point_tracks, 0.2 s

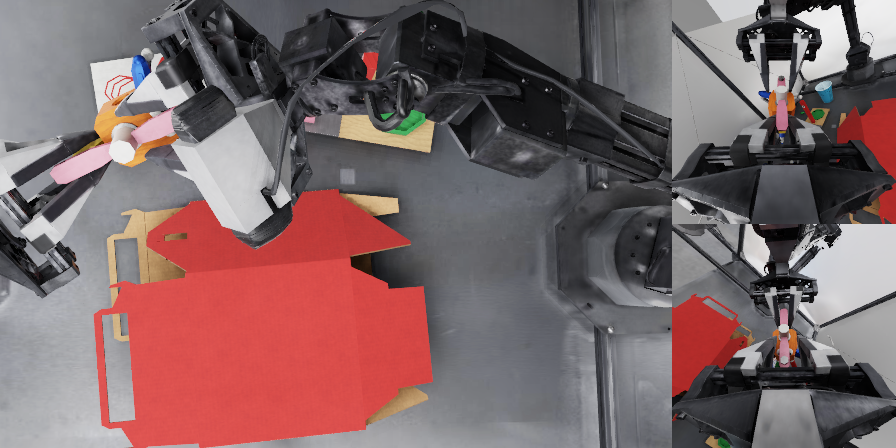R -143 -68 482, -86 15 48, -41 -76 -50, 33. L -193 -59 517, 80 -56 19, 41 76 51, 12. Camera 867, 7 -6 -100
0: (275.8, 93.0, 0.424)
1: (163.2, 161.3, 0.495)
2: (123.2, 101.5, 0.469)
10: (-43.1, 235.0, 0.494)
11: (106.2, 165.9, 0.525)
12: (82.3, 133.4, 0.508)

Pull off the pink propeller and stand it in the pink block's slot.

0: (264.9, 101.2, 0.426)
1: (154.0, 169.6, 0.497)
2: (112.5, 109.6, 0.469)
10: (-43.1, 235.0, 0.494)
11: (101.8, 160.0, 0.522)
12: (86.8, 139.6, 0.512)
